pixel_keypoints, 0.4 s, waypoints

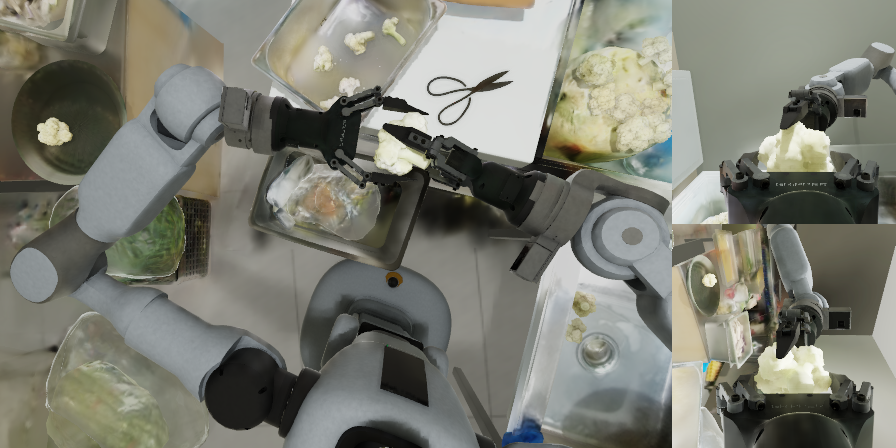R 69 -112 558, -87 -44 20, -19 -6 -98, 82. L 107 -100 556, 99 16 -2, -16 99 7, 84. Camera 1019, -11 -2 -99

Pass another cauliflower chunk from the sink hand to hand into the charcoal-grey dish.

R639430500554384492550358511 L491363498576432497587337499
